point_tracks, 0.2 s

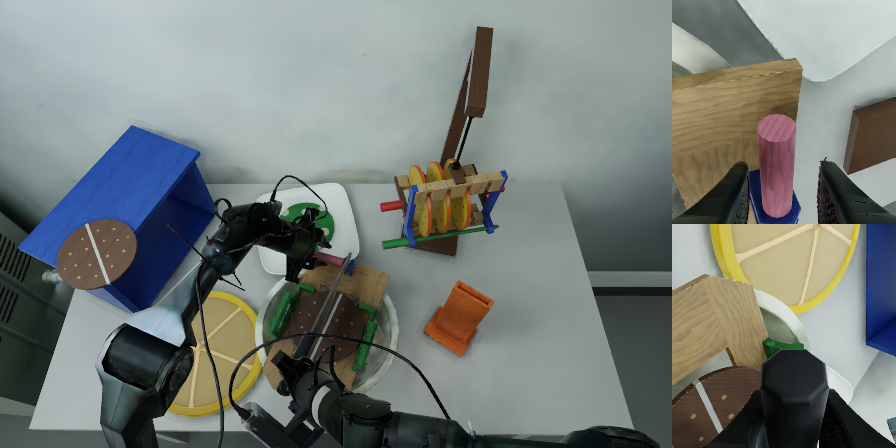R -67 231 697, -47 -3 88, -60 -72 -35, 20. L -28 60 898, 51 30 81, 29 -94 17, 27. Camera 944, -2 -51 -86
0: (327.8, 402.9, 0.591)
1: (300.5, 381.3, 0.704)
2: (284.0, 365.7, 0.690)
10: (285.8, 237.4, 0.801)
11: (325.3, 242.8, 0.902)
12: (318.2, 265.4, 0.894)

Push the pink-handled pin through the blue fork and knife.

0: (326.8, 402.6, 0.594)
1: (296.1, 377.3, 0.703)
2: (287.8, 369.5, 0.696)
10: (289.9, 239.7, 0.808)
11: (328.9, 244.8, 0.908)
12: (321.7, 267.1, 0.901)
